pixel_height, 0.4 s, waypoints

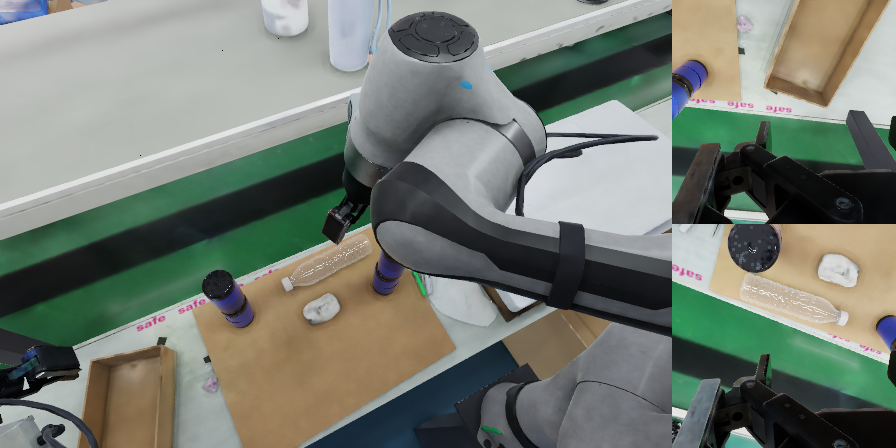R 30 507 305, -14 99 10, -63 -1 -77, 88. L -378 503 43, -10 99 14, -82 0 -57, 88. Camera 852, 0 87 50, 100 0 0

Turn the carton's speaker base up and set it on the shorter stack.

R354217347500500500501 L038393350500500500501
